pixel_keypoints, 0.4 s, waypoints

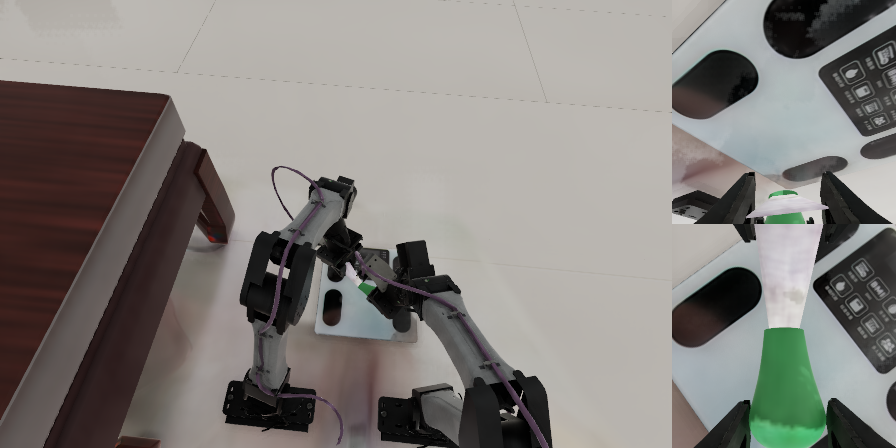R 96 167 866, -40 19 90, 65 -63 43, 36. L 25 109 894, 22 71 67, 66 -61 43, 32. Camera 931, 2 -54 -84

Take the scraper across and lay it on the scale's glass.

R569602496531621490552585503 L499516499513562491507570507
